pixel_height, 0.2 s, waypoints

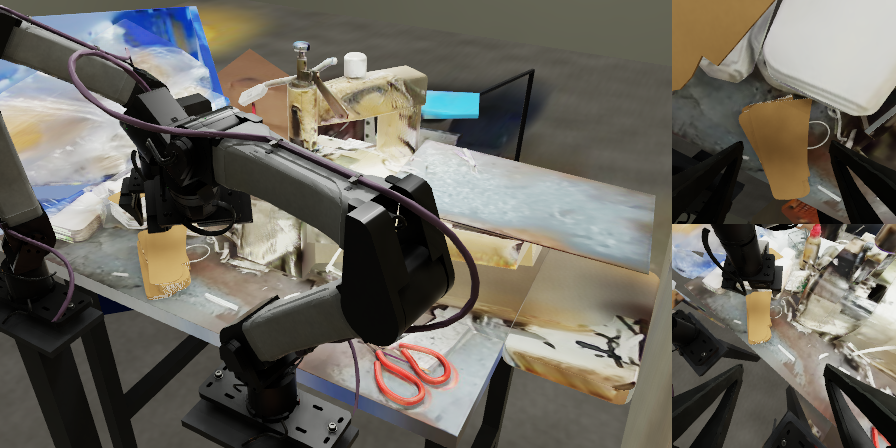R -185 474 750, -13 72 68, 98 0 19, 81. L -297 610 951, -4 99 12, 99 2 14, 85. Camera 677, 0 55 84, 100 0 0

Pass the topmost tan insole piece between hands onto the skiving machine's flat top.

R202214202501501501499 L167222059500500501499
